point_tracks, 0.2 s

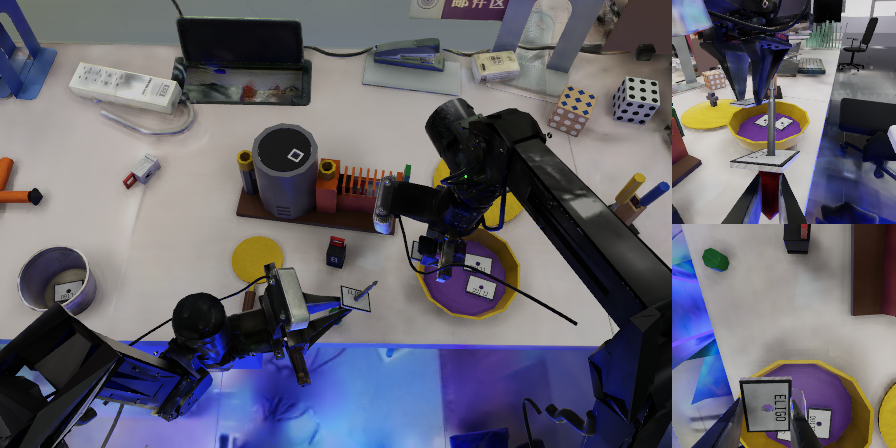R 127 36 793, -23 52 82, 20 -80 57, 29. L 8 109 759, 95 -25 20, 31 84 -44, 14. Camera 840, 1 -47 -88
0: (464.9, 201.9, 0.695)
1: (426.5, 265.4, 0.779)
2: (430.5, 235.8, 0.807)
10: (252.9, 332.9, 0.735)
11: (346.2, 318.7, 0.752)
12: (337.9, 295.1, 0.767)

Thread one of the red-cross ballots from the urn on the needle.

0: (463.1, 206.9, 0.656)
1: (409.2, 274.1, 0.729)
2: (413.6, 248.9, 0.757)
10: (252.9, 333.0, 0.735)
11: (344.4, 313.8, 0.755)
12: (339.6, 300.0, 0.764)
